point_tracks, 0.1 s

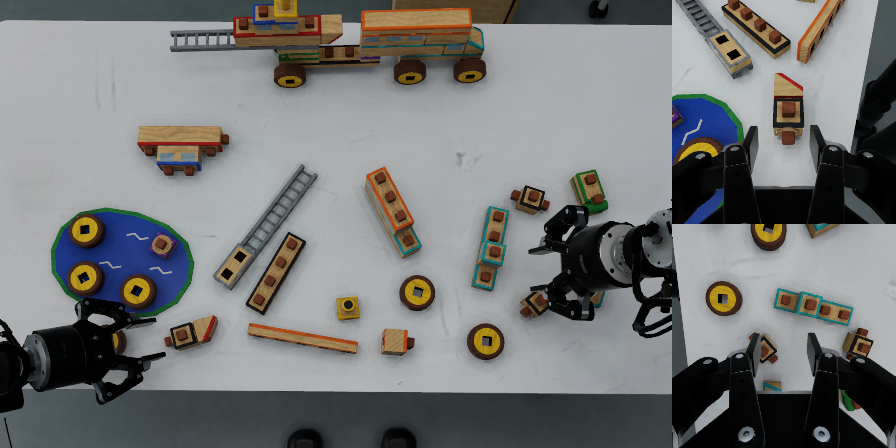R 268 61 887, -27 18 95, 2 -98 19, 46. L -257 161 939, 67 -4 74, 32 92 -24, 47. Camera 1005, 0 -26 -97
0: (597.8, 258.5, 0.773)
1: (540.9, 295.3, 0.880)
2: (539.0, 245.3, 0.893)
10: (68.8, 355.2, 0.850)
11: (157.9, 362.7, 0.931)
12: (145.8, 316.7, 0.947)

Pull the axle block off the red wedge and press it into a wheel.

0: (597.8, 258.4, 0.773)
1: (540.7, 295.4, 0.880)
2: (539.0, 244.7, 0.893)
10: (73.5, 355.3, 0.854)
11: (161.5, 364.1, 0.935)
12: (150.3, 318.3, 0.951)
